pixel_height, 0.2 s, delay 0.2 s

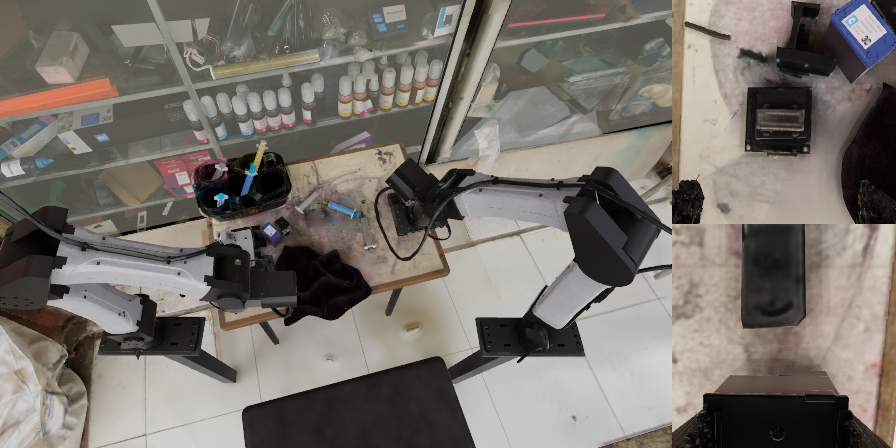R 164 797 438, -9 94 33, 97 0 24, 52. L -190 757 302, -12 82 56, 98 0 21, 72. Camera 837, -1 88 48, 100 1 0

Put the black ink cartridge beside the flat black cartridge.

R408222040500500500527 L248270080500500500499
